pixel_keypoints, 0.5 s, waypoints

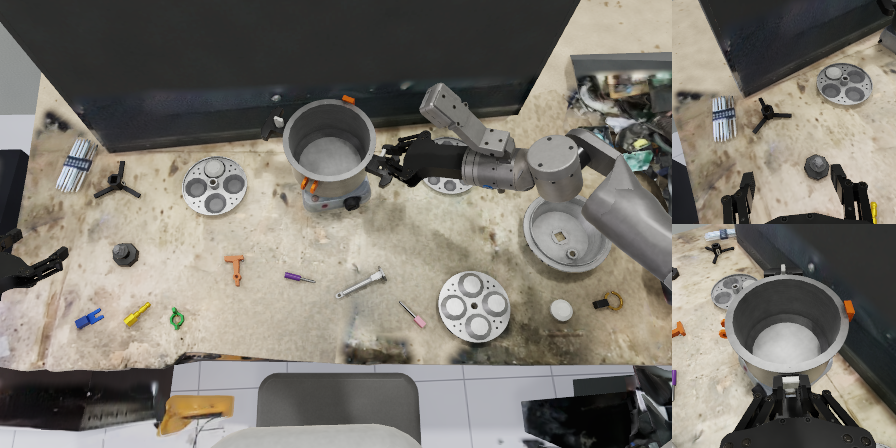R 80 -109 763, -79 -16 59, 41 -86 31, 15. L -443 31 712, 28 -52 81, 94 34 -11, 72. Camera 849, 0 -34 -94

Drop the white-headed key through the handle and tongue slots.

R620409507548408511553392505
